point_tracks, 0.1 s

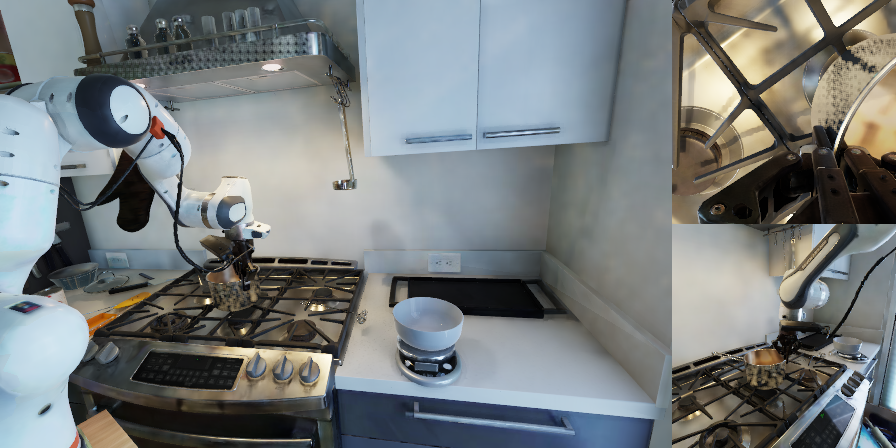R -284 196 1029, 1 95 31, -67 -23 71, 6. Camera 566, -7 -96 -25
0: (242.0, 251.0, 0.992)
1: (247.7, 287.8, 1.020)
2: (243.8, 284.9, 1.038)

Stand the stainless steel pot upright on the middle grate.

0: (244.9, 251.7, 1.007)
1: (249.9, 287.4, 1.038)
2: (246.9, 285.1, 1.053)
